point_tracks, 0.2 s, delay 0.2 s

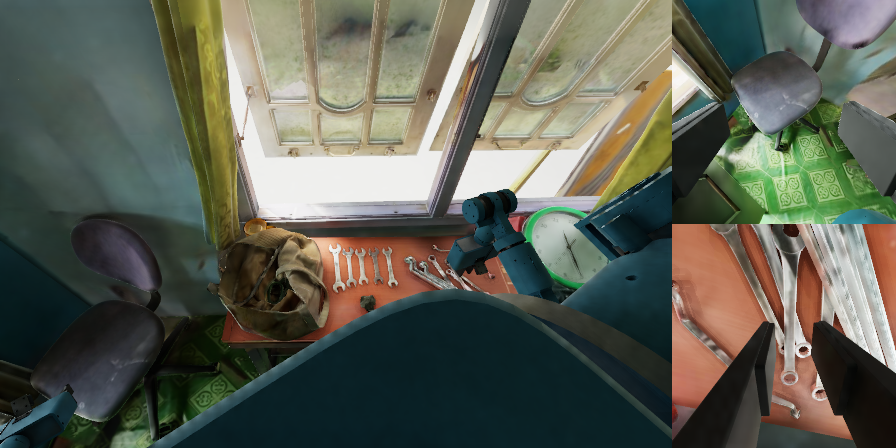R 379 137 946, 0 63 78, -94 27 -21, 23. L -647 400 718, -42 -2 91, 82 -42 38, 72. Base. Head -33 50. Camera 874, 0 -64 -77
0: (477.8, 246.9, 0.853)
1: (470.1, 268.0, 0.951)
2: (457.7, 272.4, 0.942)
10: (23.2, 435.2, 0.610)
11: (71.0, 389.4, 0.736)
12: (23.4, 415.4, 0.701)
base: (0.000, 0.000, 0.000)
head: (-0.574, 0.871)

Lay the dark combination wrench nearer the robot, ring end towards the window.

0: (477.8, 248.3, 0.855)
1: (470.2, 269.3, 0.952)
2: (457.8, 273.7, 0.943)
10: (23.2, 435.2, 0.610)
11: (71.1, 389.4, 0.736)
12: (23.5, 415.3, 0.701)
